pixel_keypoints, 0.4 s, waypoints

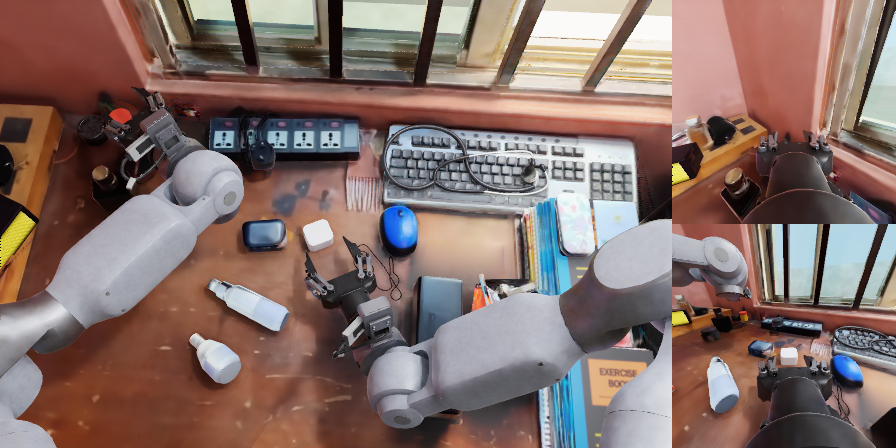R -16 40 1009, -35 -62 70, 92 -35 15, 67. L -368 -209 1017, -63 -53 57, 75 -61 26, 62. Camera 989, 0 -39 -92

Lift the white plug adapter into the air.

R508596531460538529508510529 L317363500305297500264336500
